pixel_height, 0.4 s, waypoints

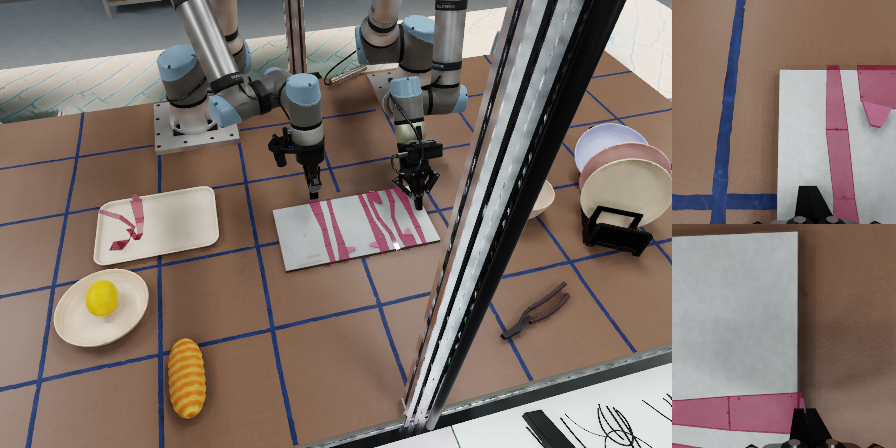R -61 886 897, 4 99 -14, -24 14 96, 2. L 217 895 862, 14 81 -56, -97 -1 -25, 0. Camera 918, 0 75 67, 100 0 0

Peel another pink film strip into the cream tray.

R314193042500500501498 L419206022501500500501
